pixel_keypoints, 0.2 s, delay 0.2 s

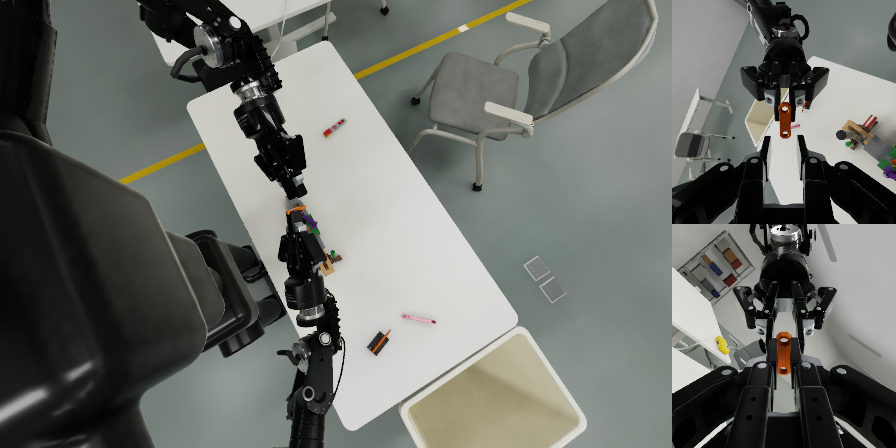R -77 -12 495, -14 -99 -7, 65 -4 -76, 12. L -75 -61 497, 39 87 29, -65 4 76, 27. Camera 846, 0 -23 -97

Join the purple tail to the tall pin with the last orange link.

R468585500456491491461490510 L433369506456464501468461510
